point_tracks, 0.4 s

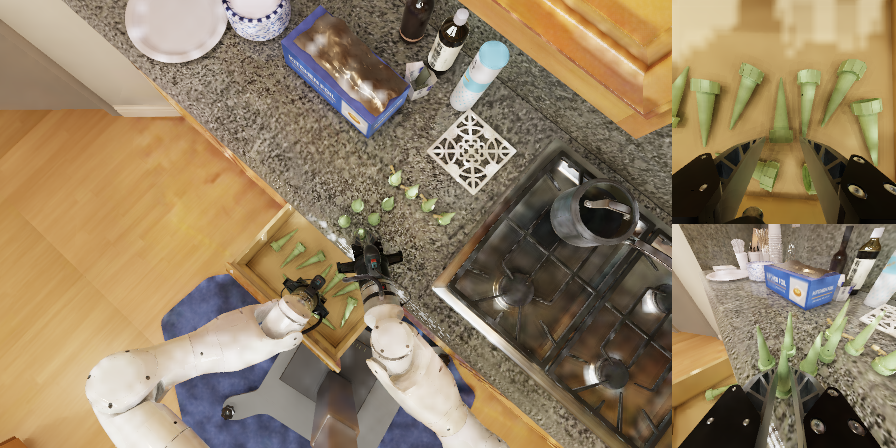R 62 25 898, -15 -73 67, 98 -19 2, 14. L -69 193 1101, 16 -6 98, 77 63 -9, 44. Camera 952, 0 -14 -99
0: (372.8, 275.9, 0.818)
1: (354.8, 236.0, 0.897)
2: (368.9, 233.3, 0.898)
10: (302.0, 300.9, 0.983)
11: (320.6, 297.1, 1.098)
12: (304.0, 283.1, 1.103)

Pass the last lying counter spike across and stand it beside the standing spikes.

0: (372.5, 276.4, 0.827)
1: (349.7, 237.7, 0.906)
2: (373.6, 232.9, 0.907)
10: (303.1, 298.9, 1.003)
11: (315.6, 290.7, 1.121)
12: (310.4, 286.4, 1.123)
